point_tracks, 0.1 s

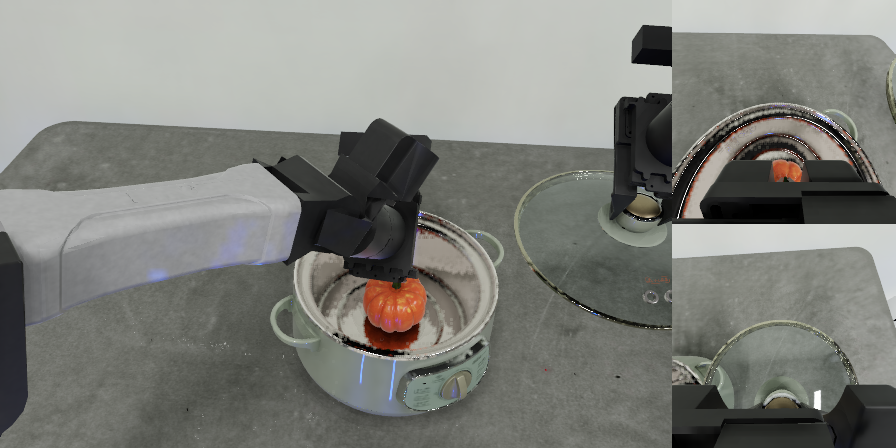R 319 -10 573, 11 28 95, 98 13 -15, 42. L 72 59 649, 36 8 93, 93 10 -37, 4. Camera 601, 0 -74 -67
0: (696.0, 172.0, 0.459)
1: (606.4, 210.5, 0.578)
2: (668.3, 217.8, 0.568)
10: (365.2, 273.8, 0.537)
11: (405.9, 274.9, 0.644)
12: (386.4, 272.2, 0.653)

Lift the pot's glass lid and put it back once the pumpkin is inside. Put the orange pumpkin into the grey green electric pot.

0: (695.7, 173.8, 0.461)
1: (626.2, 215.0, 0.576)
2: (646.2, 217.4, 0.573)
10: (359.6, 275.8, 0.533)
11: (398.5, 275.8, 0.641)
12: (382.3, 273.5, 0.648)
